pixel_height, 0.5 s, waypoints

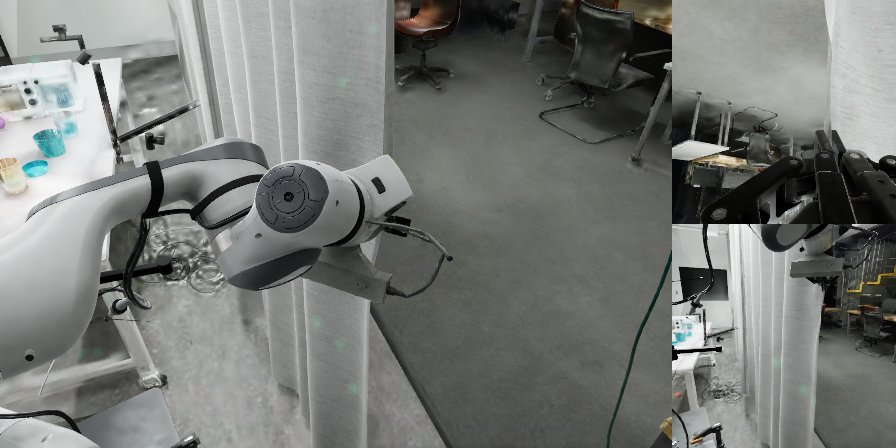R 72 485 611, 33 64 69, -91 2 41, 3. Camera 1027, 0 62 78, 100 0 0

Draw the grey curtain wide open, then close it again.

R362196542500501503497
